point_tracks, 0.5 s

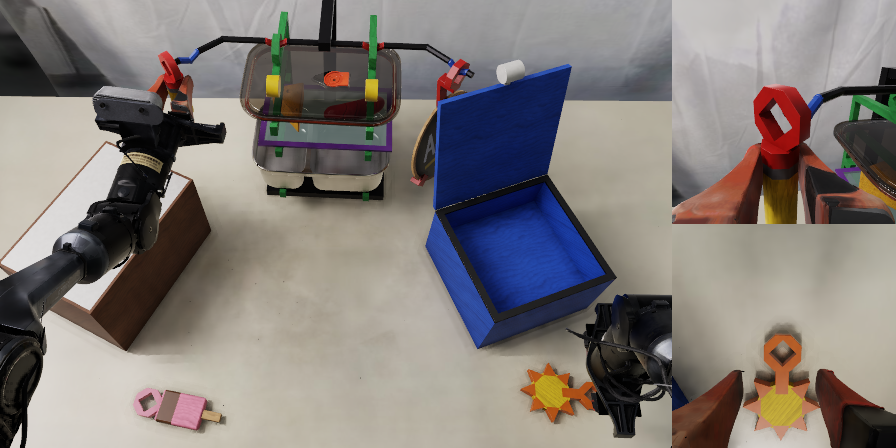R 357 213 786, 16 51 84, -9 86 -50, 57. L -214 -185 782, 14 -86 50, 99 12 -6, 24. Camera 849, 0 -50 -86
0: (624.5, 353.8, 0.685)
1: (598.1, 355.1, 0.805)
2: (606.0, 412.2, 0.766)
10: (149.0, 157.2, 0.722)
11: (191.6, 87.1, 0.780)
12: (159.7, 83.6, 0.783)

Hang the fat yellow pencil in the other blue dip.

0: (624.5, 353.9, 0.685)
1: (598.0, 355.0, 0.805)
2: (606.1, 412.6, 0.766)
10: (159.6, 152.5, 0.728)
11: (195.2, 82.6, 0.787)
12: (172.5, 80.5, 0.789)
